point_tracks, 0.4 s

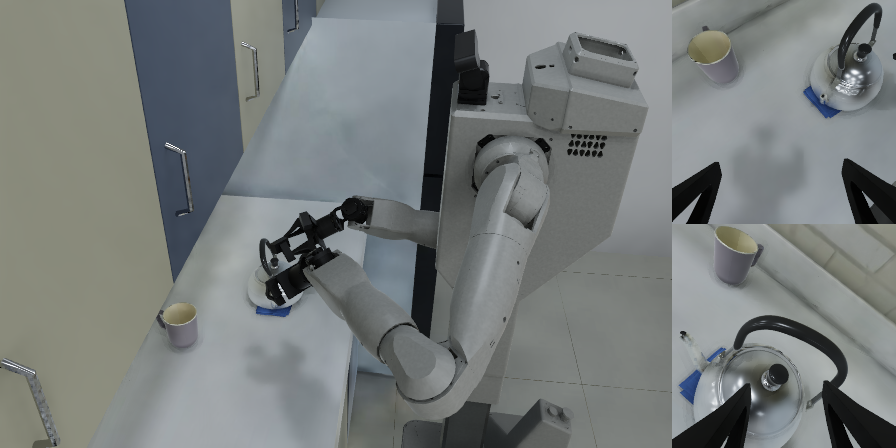R -132 60 1931, -88 44 15, -34 -83 44, 51. L -133 155 1680, -50 30 81, 71 -40 58, 88. Base. Camera 1325, 0 -83 -56
0: (326.9, 226.2, 1.913)
1: (293.8, 255.4, 1.915)
2: (286.0, 234.5, 1.946)
10: (304.8, 274.6, 1.583)
11: (298.7, 276.5, 1.712)
12: (265.9, 296.4, 1.649)
base: (0.000, 0.000, 0.000)

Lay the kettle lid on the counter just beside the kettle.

0: (329.6, 226.1, 1.931)
1: (296.4, 255.0, 1.914)
2: (289.3, 237.1, 1.961)
10: (304.9, 274.6, 1.583)
11: (298.9, 276.3, 1.712)
12: (265.6, 296.6, 1.648)
